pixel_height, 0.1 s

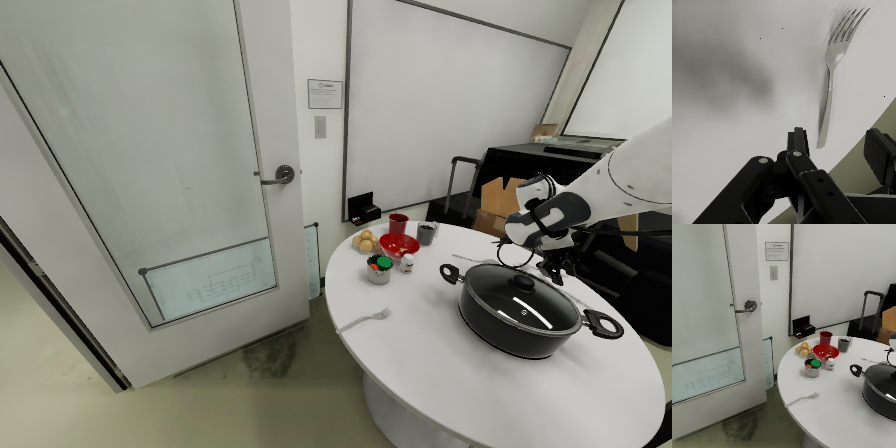R 722 462 532, 50 85 -18, 84 -43 32, 47. Camera 537, 1 47 88, 100 -1 0

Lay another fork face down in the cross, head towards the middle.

R566285043501499500476
